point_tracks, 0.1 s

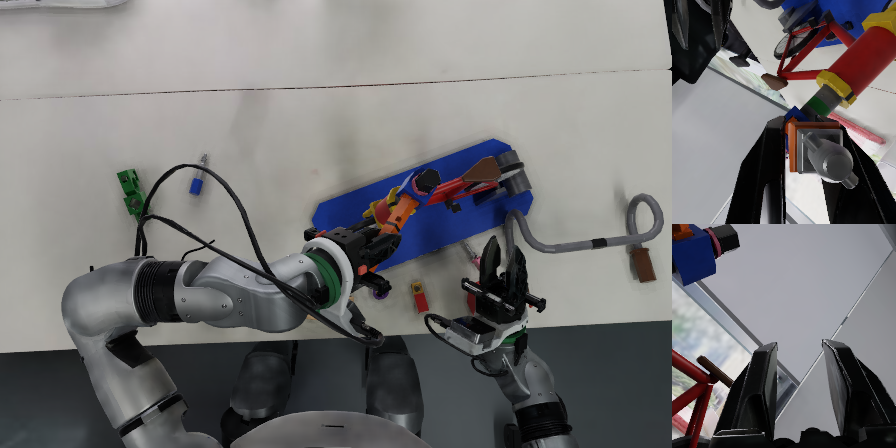R 198 30 662, -14 -82 -56, 63 36 -69, 23. L 58 15 634, 67 -32 66, -74 -26 62, 13. Camera 862, -1 -15 -99
0: (501.8, 323.2, 0.729)
1: (488.8, 242.5, 0.677)
2: (519.7, 256.9, 0.647)
10: (312.8, 278.3, 0.554)
11: (375.9, 233.0, 0.644)
12: (399.4, 241.0, 0.624)

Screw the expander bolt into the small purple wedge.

0: (501.7, 323.1, 0.729)
1: (488.6, 242.5, 0.677)
2: (519.9, 257.0, 0.647)
10: (315.1, 276.8, 0.544)
11: (384.7, 232.4, 0.629)
12: (399.0, 237.3, 0.616)
